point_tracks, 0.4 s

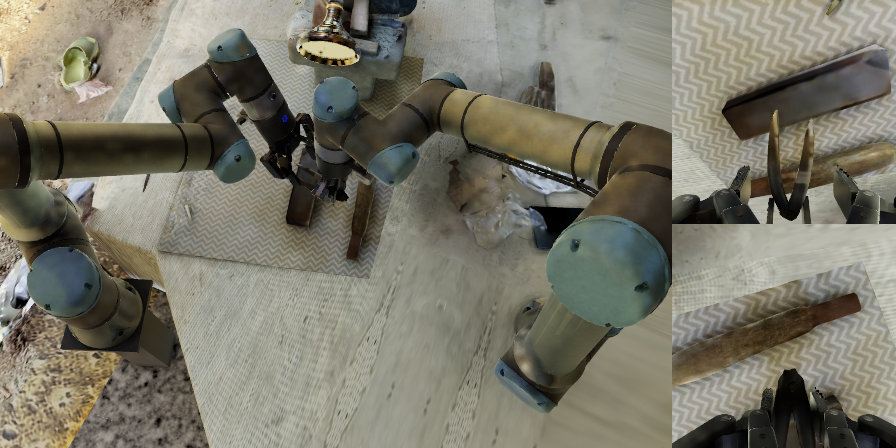R -1 -69 1124, -1 43 90, -54 76 -36, 33. L -64 -115 1124, 41 62 67, 54 -75 37, 69. Camera 1115, 1 -43 -90
0: (335.9, 161.1, 1.015)
1: (342.1, 182.2, 1.134)
2: (328.6, 200.6, 1.114)
10: (278.9, 127.6, 1.044)
11: (317.7, 154.8, 1.141)
12: (294.1, 184.8, 1.108)

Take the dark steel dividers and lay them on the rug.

0: (335.8, 161.1, 1.015)
1: (338.0, 187.8, 1.128)
2: (332.8, 194.8, 1.120)
10: (281.6, 131.6, 1.052)
11: (320.0, 158.4, 1.149)
12: (296.1, 188.6, 1.115)
